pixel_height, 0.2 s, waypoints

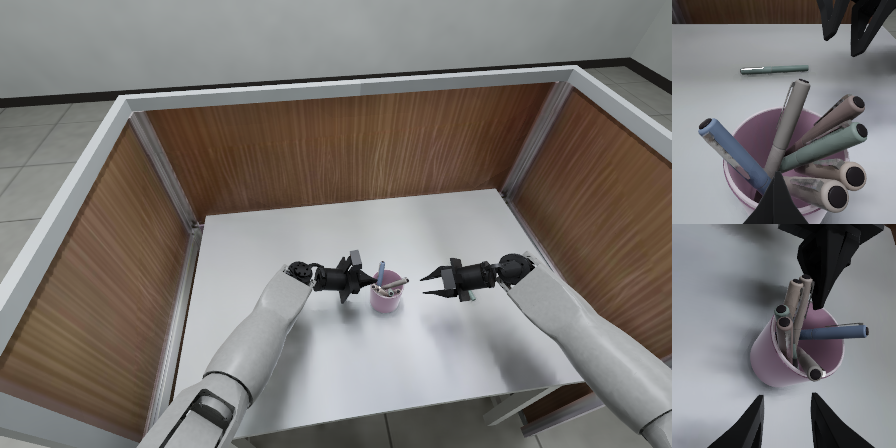R 223 735 438, -79 59 16, -14 -42 90, 29. L 93 773 476, 92 34 16, 17 1 -99, 0. Base. Camera 879, -1 75 66, 100 1 0

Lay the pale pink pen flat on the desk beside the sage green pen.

R421287145502495500501 L372282104499500501500 B500500500
